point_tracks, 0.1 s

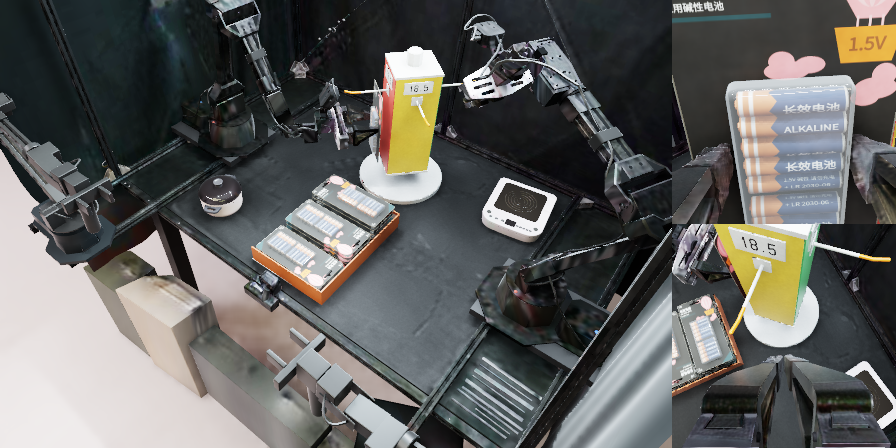R 283 -253 1074, -28 17 95, 89 -32 32, 0. L 90 -257 1303, 99 -11 12, 16 74 -65, 50. Camera 963, 0 -69 -73
0: (504.6, 78.6, 0.960)
1: (467.0, 104.6, 1.070)
2: (474.7, 102.3, 1.077)
10: (324.6, 127.3, 1.289)
11: (374.0, 131.7, 1.280)
12: (368.4, 115.0, 1.326)

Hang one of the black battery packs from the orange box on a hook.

0: (504.6, 78.5, 0.960)
1: (467.0, 104.6, 1.070)
2: (474.7, 102.3, 1.077)
10: (325.6, 127.2, 1.289)
11: (374.5, 129.9, 1.284)
12: (370.0, 116.4, 1.321)
